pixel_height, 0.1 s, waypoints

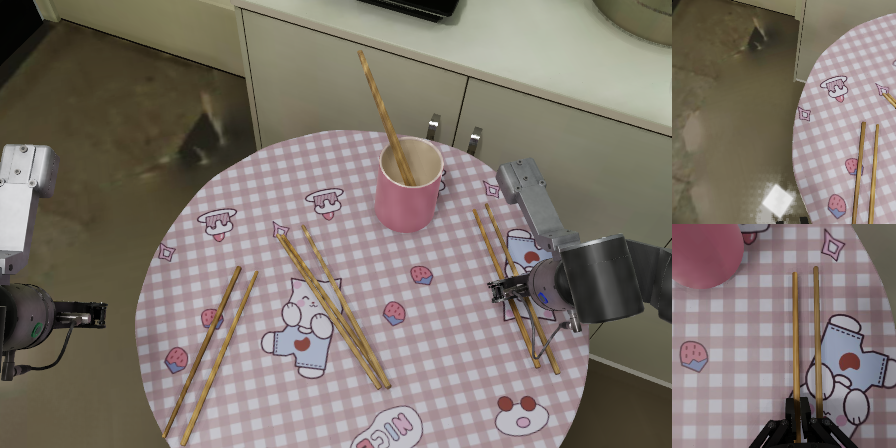R 226 808 404, -9 91 40, 97 0 23, 5. L -277 692 314, 2 91 42, 100 0 -4, 14. Camera 823, 0 85 53, 100 0 0

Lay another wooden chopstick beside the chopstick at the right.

R507289012500500500495 L084314131500500500501
